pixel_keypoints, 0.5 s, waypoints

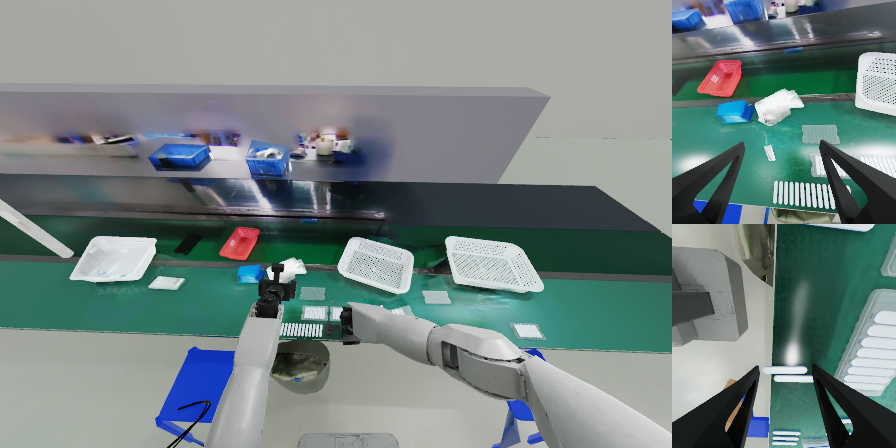R 58 486 931, 0 71 70, -5 -70 71, 62. L -222 233 854, -7 -12 99, 99 9 8, 89. Base. Camera 1014, 0 -71 -70

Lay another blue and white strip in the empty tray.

R514650504514678510512653499 L439607500458588499433585501 B500500500
